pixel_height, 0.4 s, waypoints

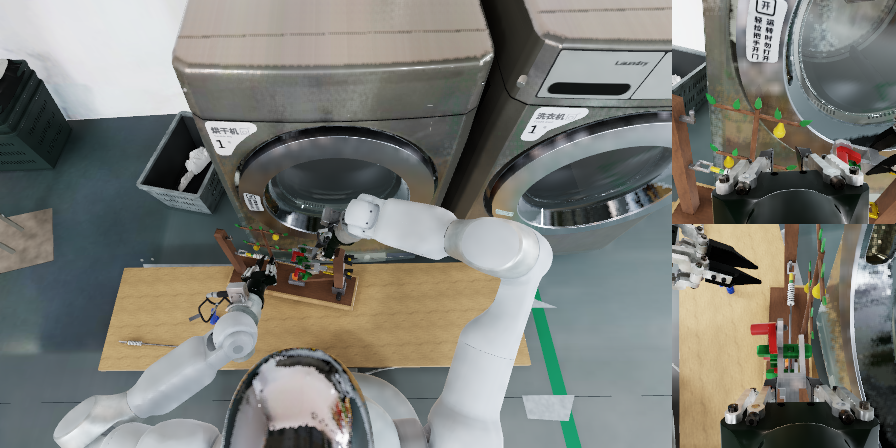R -83 1064 471, -47 88 8, 17 0 99, 30. L -212 1031 445, 9 52 85, 98 -19 2, 25. Camera 1491, -2 88 47, 100 2 0

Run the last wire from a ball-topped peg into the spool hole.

R314254428500500500470 L252255428493485500501
